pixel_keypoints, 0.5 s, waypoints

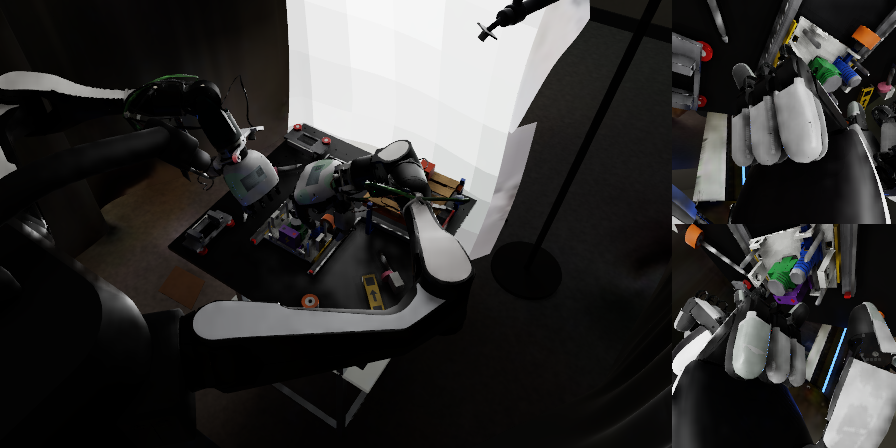R -22 10 1037, -18 89 41, 88 34 -34, 43, tips 36 105 71, 37 37 77, 23 74 6, 39 72 -7, 54 70 -19. L -221 -71 1112, -63 48 61, 68 72 13, 80, tips 31 -126 77, 34 -22 81, 19 -74 13, 34 -73 -1, 49 -73 -14. Camera 899, 0 -64 -77

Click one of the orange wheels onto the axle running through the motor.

R508513521469585484501608488t500501500i500499500 L427403500414478500379423500i500500500l500500500
